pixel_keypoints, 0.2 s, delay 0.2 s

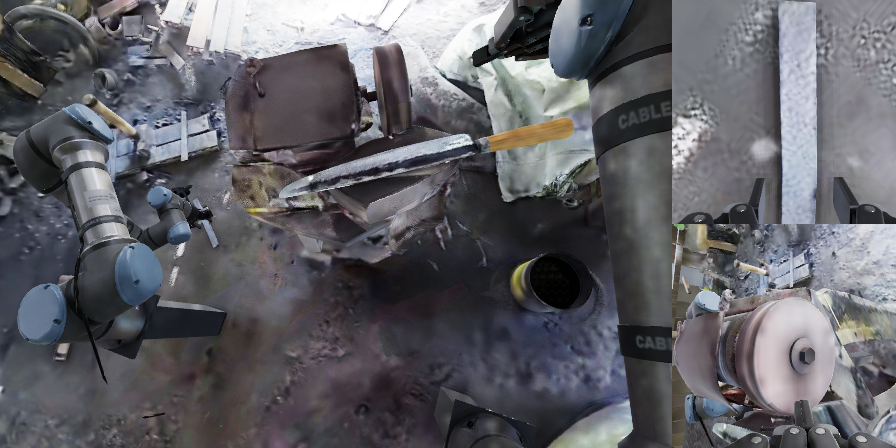R 197 -226 496, -64 11 76, 77 8 64, 0. L -535 -4 1498, 15 27 95, 87 -49 1, 50. Camera 1335, -15 -26 -95

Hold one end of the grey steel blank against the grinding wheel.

R747175500640245497650255503 L354487503376493503364504504
